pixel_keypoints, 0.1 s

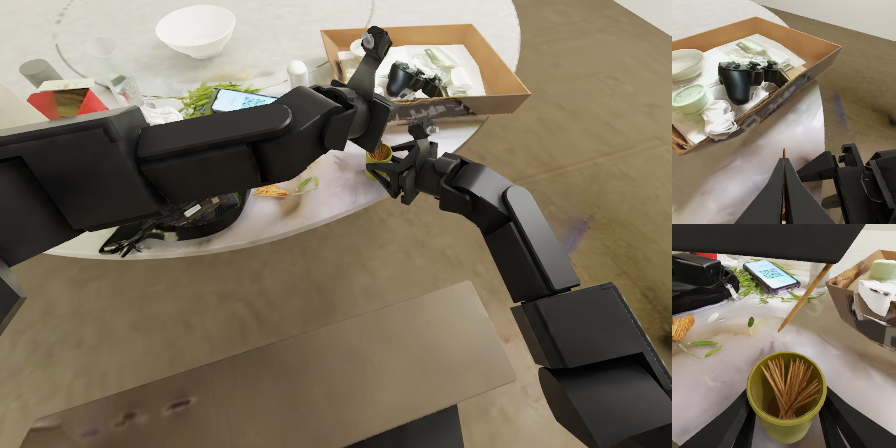R 80 -117 554, -75 -37 54, 62 -68 39, 45. L 78 -177 478, 61 -31 72, 73 56 -38, 0. Base. Camera 455, -1 -50 -86

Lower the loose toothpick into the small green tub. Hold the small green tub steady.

R603434500534421502551392498 L504345503555338494548331490 B500500500
